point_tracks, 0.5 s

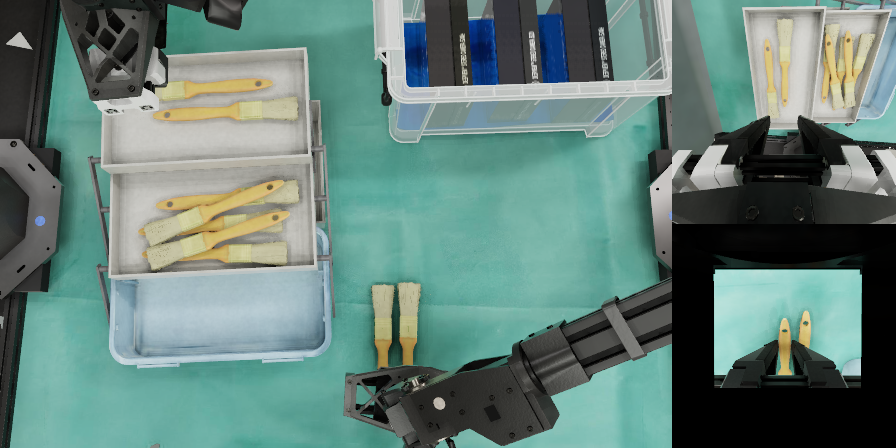R 86 201 752, 2 19 98, -100 -5 3, 13. L -168 -154 595, 11 18 98, 6 98 -19, 35. Camera 799, -2 -18 -98
0: (418.5, 400.6, 0.634)
1: (421.4, 392.7, 0.752)
2: (393.4, 391.1, 0.753)
10: (98.6, -7.8, 0.478)
11: (159.3, 88.5, 0.590)
12: (159.0, 34.2, 0.600)

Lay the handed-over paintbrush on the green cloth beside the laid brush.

0: (422.6, 399.6, 0.637)
1: (420.4, 391.1, 0.754)
2: (403.7, 390.3, 0.755)
10: (99.4, -7.0, 0.479)
11: (159.1, 89.7, 0.590)
12: (158.6, 34.6, 0.601)
